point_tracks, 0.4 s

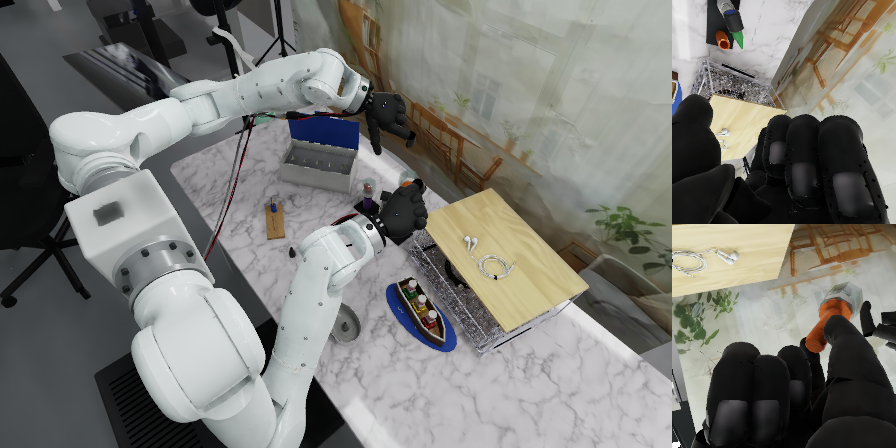R 155 -57 772, 16 -53 83, -94 18 29, 15, tips 6 -129 191, 20 -143 182, 11 -119 114, 15 -111 103, 21 -115 96. L 141 -204 914, 11 60 80, 98 -17 0, 59, tips -48 119 204, -38 186 204, -11 118 119, -7 114 105, 2 117 92. Camera 964, 0 -60 -80
0: (409.6, 227.4, 0.672)
1: (417.0, 195.4, 0.767)
2: (400.7, 198.7, 0.777)
3: (0.006, -0.129, 0.191)
4: (0.020, -0.143, 0.182)
5: (0.011, -0.119, 0.114)
6: (0.015, -0.111, 0.103)
7: (0.021, -0.115, 0.096)
10: (392.6, 101.9, 0.819)
11: (407.3, 140.3, 0.914)
12: (376.3, 145.8, 0.914)
13: (-0.048, 0.119, 0.204)
14: (-0.038, 0.186, 0.204)
15: (-0.011, 0.118, 0.119)
16: (-0.007, 0.114, 0.105)
17: (0.002, 0.117, 0.092)

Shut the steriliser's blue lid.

0: (415.1, 233.7, 0.676)
1: (414.2, 196.9, 0.768)
2: (404.7, 198.5, 0.772)
3: (0.006, -0.128, 0.191)
4: (0.020, -0.144, 0.183)
10: (382.6, 90.2, 0.848)
11: (397.6, 127.9, 0.946)
12: (367.9, 136.1, 0.938)
13: (-0.047, 0.120, 0.204)
14: (-0.037, 0.186, 0.204)
